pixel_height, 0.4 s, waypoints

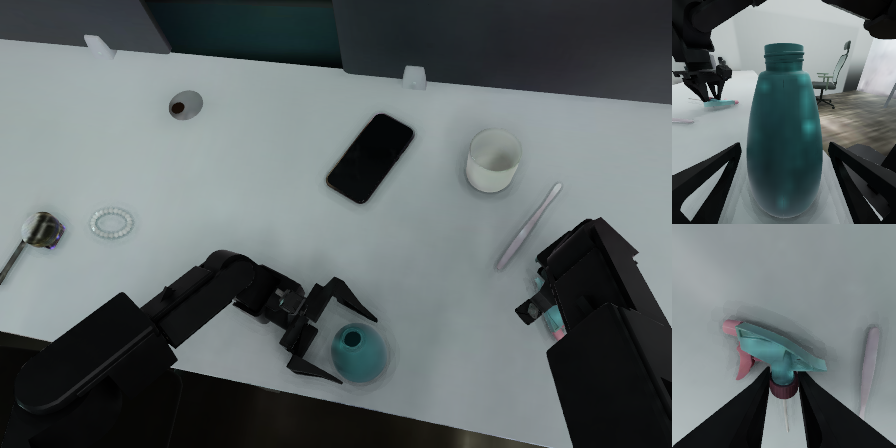R 245 808 220, 2 100 1, -58 0 81, 30. L -68 784 136, 86 4 -51, -51 -1 -86, 98. Camera 830, -11 92 39, 99 12 0

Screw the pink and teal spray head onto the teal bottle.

R564289022500500500470 L354348047500500499439
